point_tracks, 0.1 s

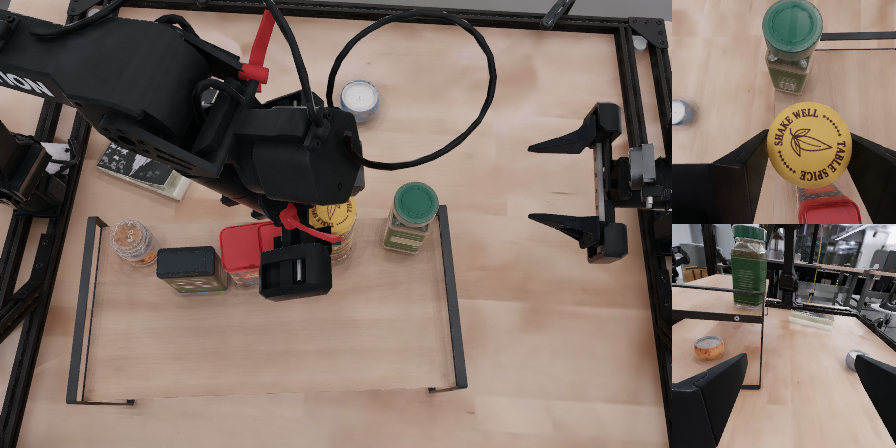R 246 -50 648, -99 -3 14, 6 -98 21, 80. L -7 -9 535, 47 26 85, 5 95 -32, 50. Camera 751, 1 -33 -94
0: (644.8, 184.8, 0.631)
1: (539.5, 222.5, 0.637)
2: (538.2, 143.6, 0.658)
10: (259.0, 174.7, 0.434)
11: (330.8, 248.9, 0.524)
12: (327.9, 182.9, 0.546)

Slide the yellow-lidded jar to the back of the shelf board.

0: (644.8, 184.8, 0.631)
1: (539.4, 222.5, 0.637)
2: (538.2, 143.6, 0.658)
10: (264.6, 170.0, 0.437)
11: (335.2, 237.6, 0.530)
12: (333.1, 185.8, 0.547)
